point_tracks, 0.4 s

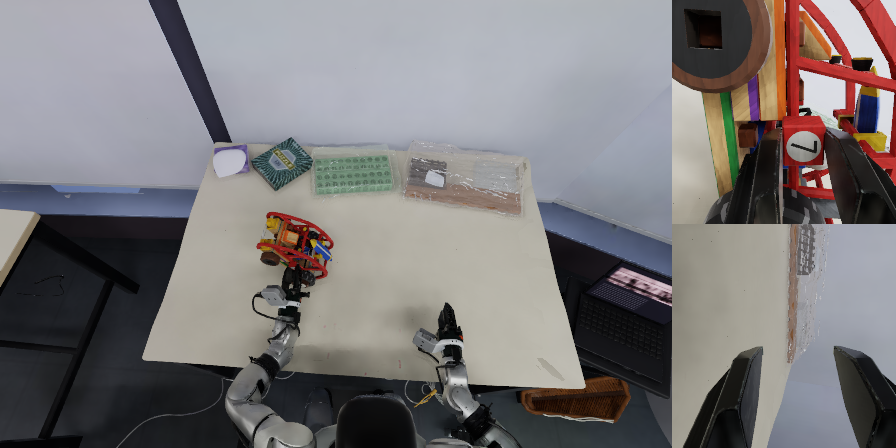R 290 230 932, 6 -75 66, 2 -66 -75, 40. L -115 119 953, 10 -93 34, 86 -9 -50, 22. Camera 1021, 0 -48 -88
0: (451.9, 355.2, 0.853)
1: (442.0, 315.5, 0.954)
2: (447.8, 304.8, 0.909)
10: (287.3, 312.7, 0.912)
11: (299.8, 267.5, 0.942)
12: (287.6, 268.0, 0.963)

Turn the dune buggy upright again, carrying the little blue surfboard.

0: (452.0, 355.2, 0.853)
1: (442.1, 315.4, 0.954)
2: (447.8, 304.9, 0.909)
10: (276.1, 310.8, 0.920)
11: (284.8, 265.8, 0.955)
12: (279.3, 267.2, 0.974)
